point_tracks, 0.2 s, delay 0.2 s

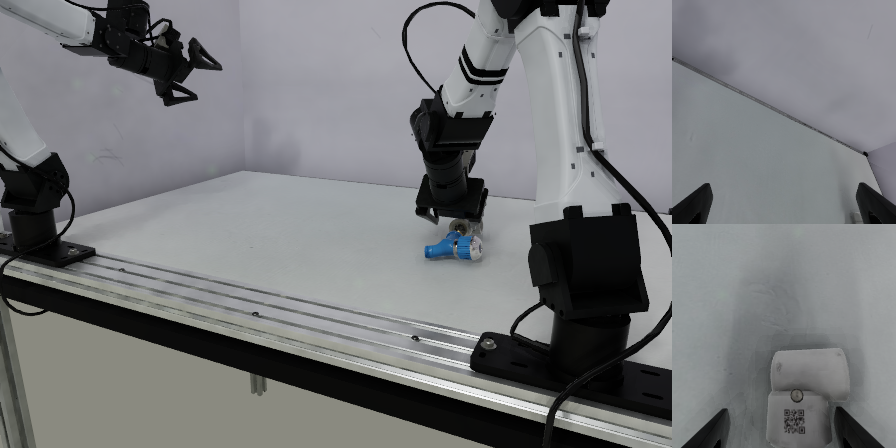R 212 -6 923, 29 55 78, 90 13 -42, 65. L -277 -301 1092, 68 10 73, 67 -50 -55, 94. Camera 294, 0 -96 -29
0: (447.0, 179.5, 0.829)
1: (432.0, 218.0, 0.941)
2: (479.4, 223.9, 0.905)
10: (151.1, 62.9, 1.004)
11: (219.1, 63.2, 1.060)
12: (190.5, 98.5, 1.123)

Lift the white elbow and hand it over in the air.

0: (452.6, 193.2, 0.833)
1: (437.1, 234.0, 0.941)
2: (485.2, 240.0, 0.903)
10: (151.0, 62.9, 1.004)
11: (219.1, 63.2, 1.060)
12: (190.6, 98.4, 1.123)
